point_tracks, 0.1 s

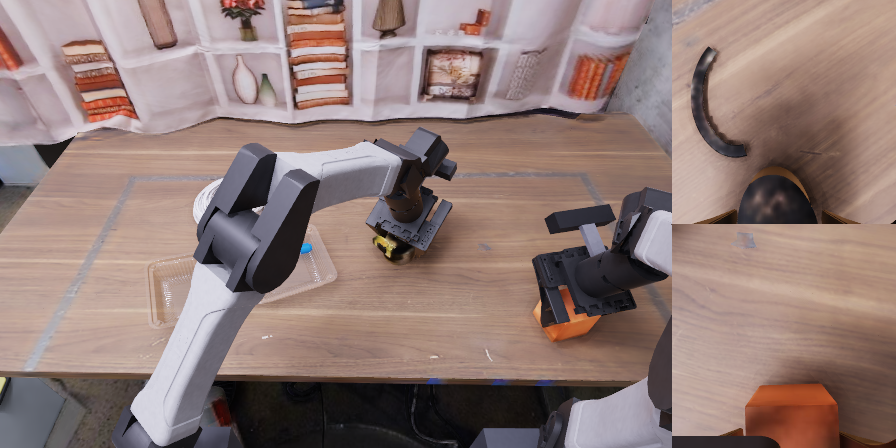R 370 151 676, -9 36 93, 98 -14 15, 74. L 124 40 806, 28 34 90, 81 42 -41, 73. Camera 638, -2 -68 -73
0: (621.6, 305.0, 0.564)
1: (541.2, 323.7, 0.669)
2: (593.9, 313.6, 0.683)
10: (391.2, 223.3, 0.698)
11: (423.0, 255.7, 0.787)
12: (380.4, 234.4, 0.825)

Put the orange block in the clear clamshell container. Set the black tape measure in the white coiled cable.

0: (622.3, 303.2, 0.564)
1: (550.7, 320.3, 0.671)
2: (585.7, 313.6, 0.680)
10: (391.1, 222.8, 0.699)
11: (416.5, 252.1, 0.793)
12: (386.2, 236.9, 0.820)
